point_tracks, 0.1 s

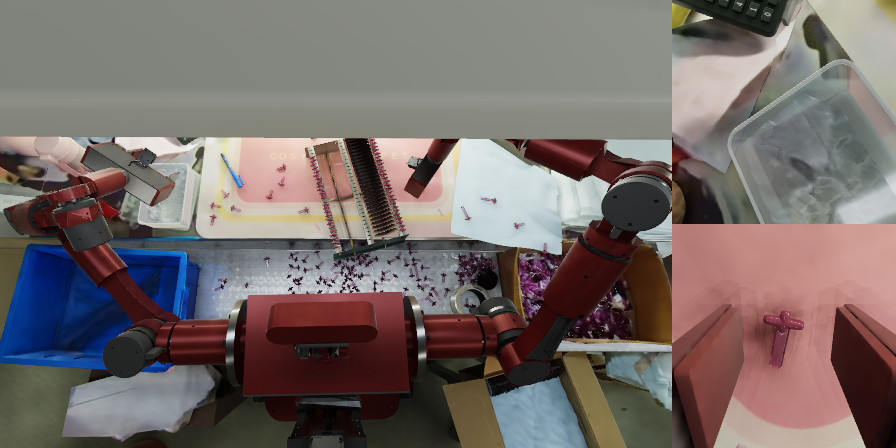R 233 -117 933, 0 28 96, 58 -78 23, 36. L -442 -144 831, 1 -33 94, 81 56 19, 92. Base. Camera 1036, 0 -28 -96
0: (432.2, 162.2, 0.817)
1: (414.9, 189.5, 0.926)
2: (425.5, 174.2, 0.939)
10: (127.9, 174.8, 0.718)
11: (177.0, 178.6, 0.842)
12: (135.8, 151.8, 0.820)
base: (0.000, 0.000, 0.000)

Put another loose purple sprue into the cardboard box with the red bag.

0: (431.5, 163.3, 0.825)
1: (414.4, 190.0, 0.934)
2: (424.9, 175.0, 0.947)
